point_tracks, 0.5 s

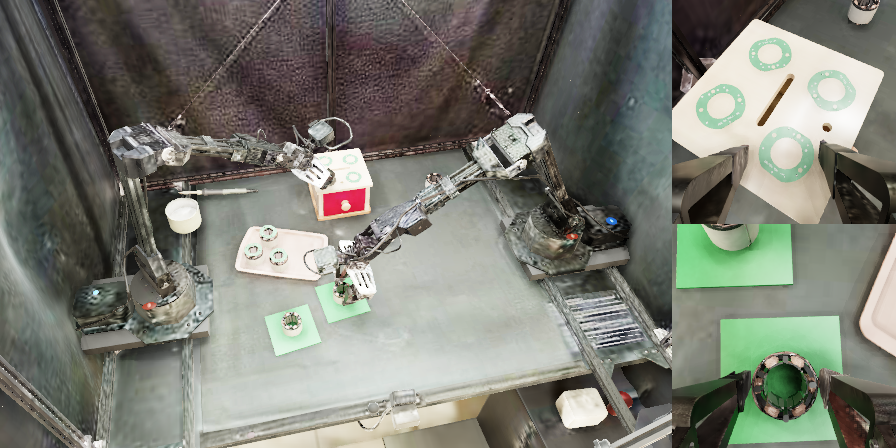R 14 159 1205, -40 69 61, -30 -72 62, 52. L -28 -124 1329, 50 14 85, 67 56 -48, 52. Camera 1040, 0 -66 -75
0: (364.1, 258.9, 1.131)
1: (346.9, 304.5, 1.182)
2: (337.6, 279.7, 1.227)
10: (299.4, 165.0, 1.227)
11: (334.7, 183.3, 1.312)
12: (316.3, 168.8, 1.347)

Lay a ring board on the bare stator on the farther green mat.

0: (364.1, 258.9, 1.131)
1: (347.1, 304.7, 1.182)
2: (337.6, 279.6, 1.227)
10: (300.0, 165.2, 1.228)
11: (335.5, 183.5, 1.313)
12: (316.9, 169.0, 1.348)
